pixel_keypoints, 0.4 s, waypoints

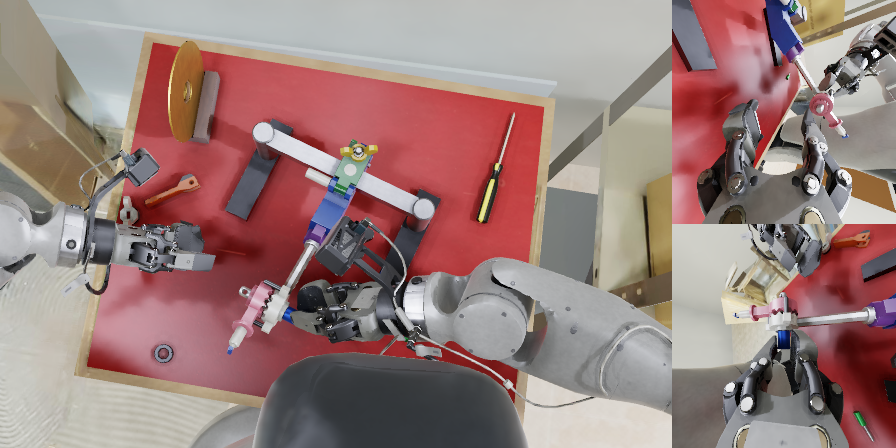R -43 108 1080, -90 7 43, 34 -52 78, 18. L -173 40 1136, 93 14 34, 31 20 -93, 55. Camera 1255, 0 -17 -99

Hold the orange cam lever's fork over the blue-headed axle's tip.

R556628500462639507469625494 L261484503355532532339481520
